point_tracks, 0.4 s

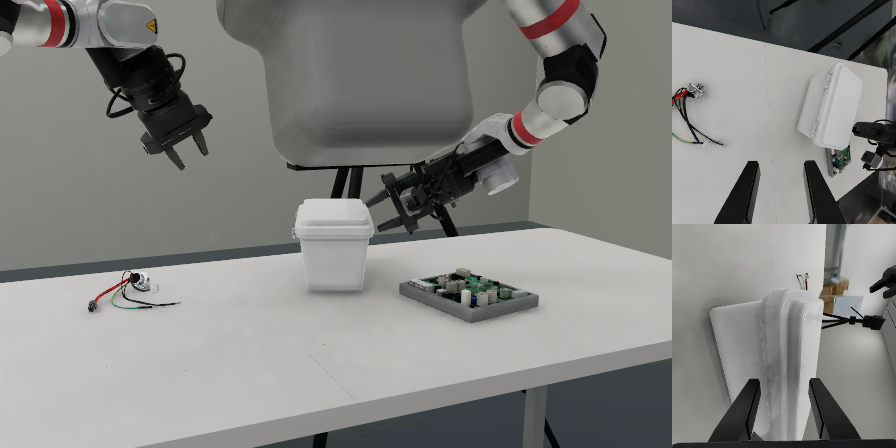R 80 -18 1306, -90 44 8, -45 -87 -19, 44. L -253 -119 1185, 28 67 69, 82 -54 20, 39. Camera 382, 0 -98 -20
0: (434.0, 186.8, 1.297)
1: (384.7, 229.0, 1.312)
2: (370.2, 199.7, 1.300)
10: (159.7, 101.2, 1.103)
11: (205.5, 147.0, 1.191)
12: (176.5, 164.7, 1.179)

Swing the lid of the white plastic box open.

0: (428.7, 188.5, 1.299)
1: (378.4, 229.3, 1.314)
2: (364.8, 199.8, 1.301)
10: (159.6, 101.2, 1.103)
11: (205.4, 147.0, 1.191)
12: (176.3, 164.8, 1.179)
